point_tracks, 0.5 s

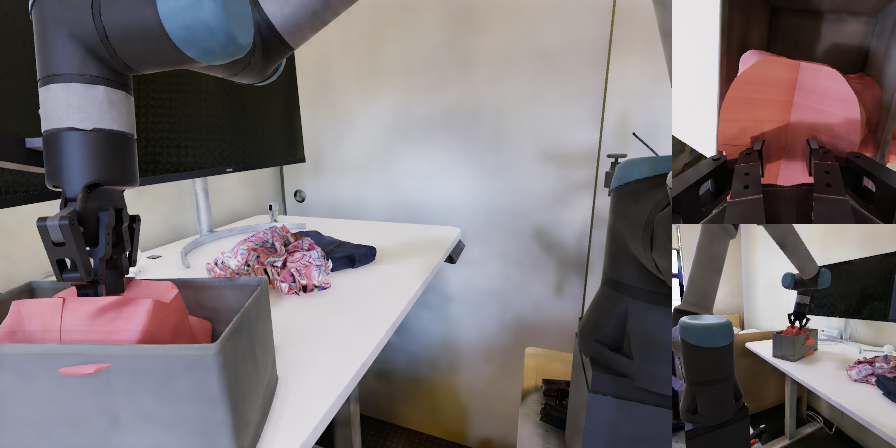R -221 74 373, 6 100 3, -7 -3 100, 30. Camera 284, -5 -97 -23
0: (94.4, 175.1, 0.369)
1: (89.5, 307.8, 0.348)
2: (117.0, 295.9, 0.398)

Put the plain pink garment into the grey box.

0: (95.7, 177.4, 0.372)
1: (84.5, 311.7, 0.341)
2: (121.4, 296.1, 0.408)
